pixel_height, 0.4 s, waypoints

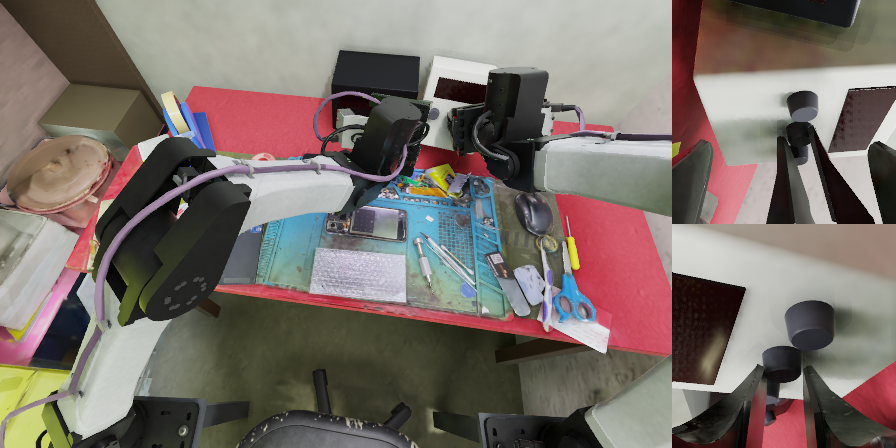R 224 438 465, 15 48 86, 20 84 -51, 20. L 152 438 447, 36 32 88, 7 -94 32, 87. Camera 554, -1 88 48, 100 1 0

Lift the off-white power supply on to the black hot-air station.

R457118124494499502480 L423130106498502500501
